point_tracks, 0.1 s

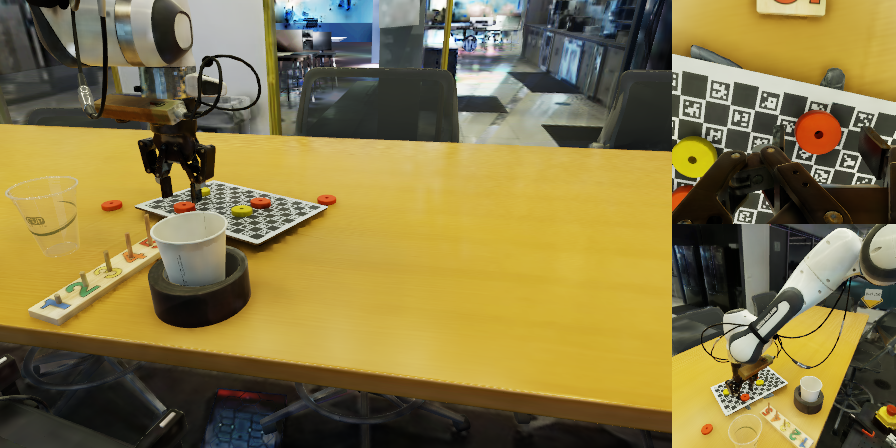R -273 -50 798, -3 92 38, -94 -15 30, 55. Camera 349, -1 -90 -44
0: (174.4, 127.4, 0.752)
1: (200.0, 198.4, 0.786)
2: (164.4, 192.8, 0.809)

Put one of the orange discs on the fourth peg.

0: (175.7, 133.5, 0.761)
1: (201.7, 203.4, 0.793)
2: (165.9, 198.3, 0.816)
